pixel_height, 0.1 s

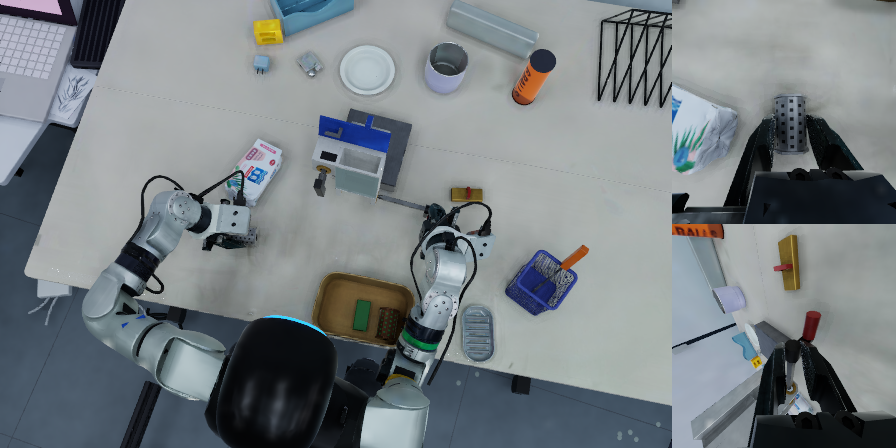R 167 1054 335, 2 67 74, -19 73 -65, 16. L -175 1108 307, 55 83 -3, -9 3 -100, 31. Camera 1130, 0 96 28, 100 0 0

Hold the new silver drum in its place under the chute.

R434212076489500503494 L251228051513503496487
